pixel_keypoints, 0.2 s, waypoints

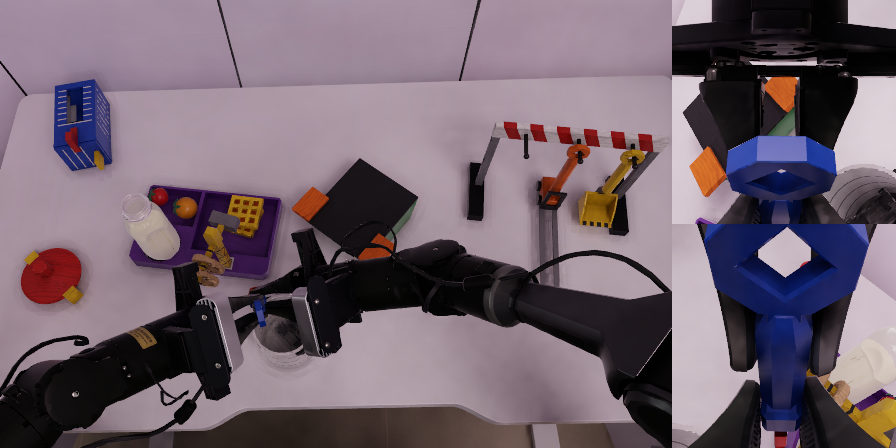R -85 89 695, -90 16 41, -23 -97 -11, 14. L -95 96 659, 65 -23 73, 22 97 11, 14. Camera 850, -3 -44 -90

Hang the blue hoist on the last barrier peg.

R521592500431622498427598500 L326686500422660502411590499
